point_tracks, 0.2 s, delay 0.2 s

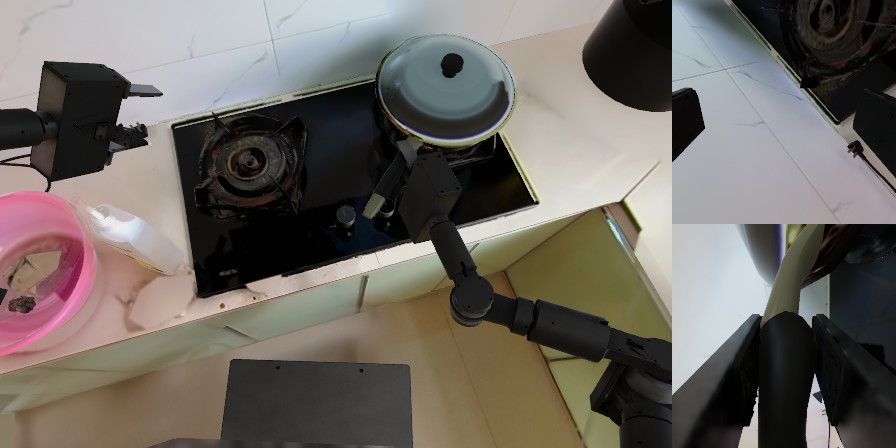R 128 -138 755, -28 -82 50, -7 54 84, 24. L -320 -179 653, 37 -31 87, -48 75 47, 86. Camera 832, -2 -37 -93
0: (427.2, 201.8, 0.695)
1: (405.0, 144.4, 0.737)
2: (400.1, 160.1, 0.774)
10: (75.3, 123.0, 0.549)
11: (136.3, 143.5, 0.678)
12: (152.0, 87.7, 0.629)

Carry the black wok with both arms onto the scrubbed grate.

0: (427.4, 201.8, 0.695)
1: (403.7, 148.8, 0.747)
2: (401.4, 156.0, 0.764)
10: (119.7, 133.8, 0.579)
11: (174.2, 149.0, 0.707)
12: (189.9, 96.8, 0.651)
